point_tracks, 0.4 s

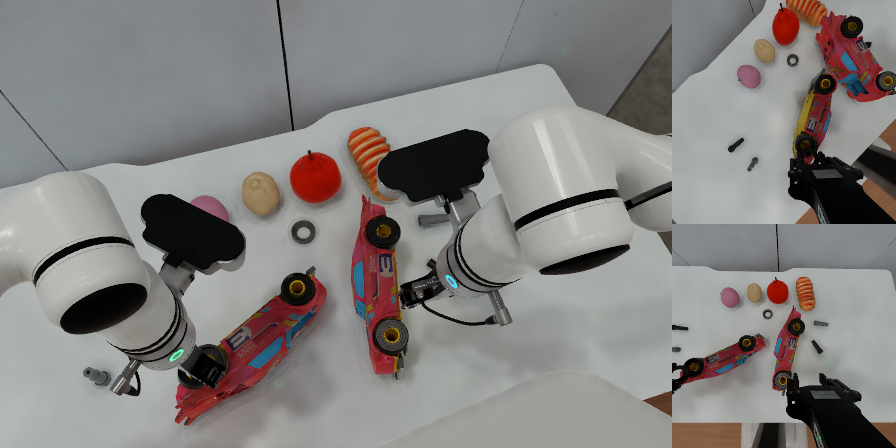R 111 81 604, -5 29 95, 96 -25 13, 46. L -162 163 597, -4 43 90, 88 45 -18, 37. Camera 748, 0 -45 -89
0: (460.9, 272.4, 0.490)
1: (405.3, 301.3, 0.600)
2: (458.4, 286.1, 0.608)
10: (168.7, 342.9, 0.489)
11: (215.6, 379.3, 0.592)
12: (174.2, 354.6, 0.602)

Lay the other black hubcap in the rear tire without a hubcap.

0: (460.7, 272.5, 0.490)
1: (405.2, 301.3, 0.600)
2: (458.5, 286.0, 0.608)
10: (177.7, 332.4, 0.497)
11: (208.9, 362.3, 0.603)
12: (194.5, 353.8, 0.606)
